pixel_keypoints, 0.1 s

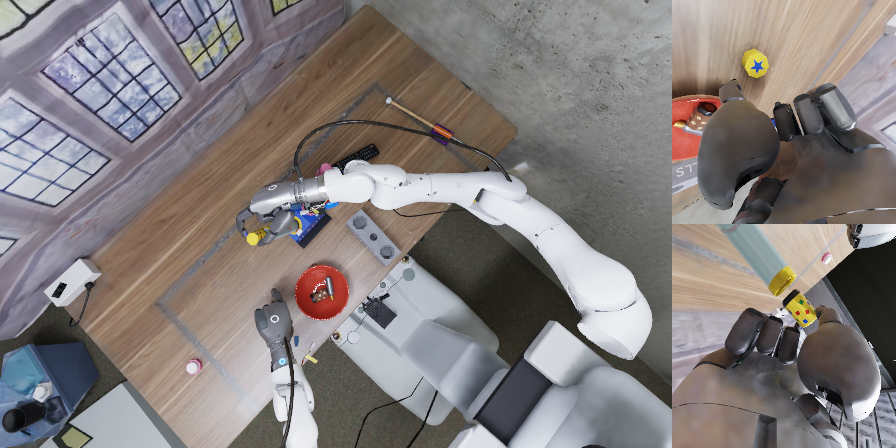R -194 35 825, -39 78 49, 84 52 -17, 28, tips -47 -143 235, -46 -183 236, -17 -140 135, 2 -140 134, 18 -144 125. L -170 246 1007, -31 11 94, -50 -86 -6, 68, tips -70 126 230, -68 206 229, -28 144 137, -6 147 132, 11 152 128. Camera 1123, 0 -17 -98

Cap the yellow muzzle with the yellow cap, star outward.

R434460501416518499422525504t500500500r500500500 L440635504428607508446649503t500501500i500500500l500500500
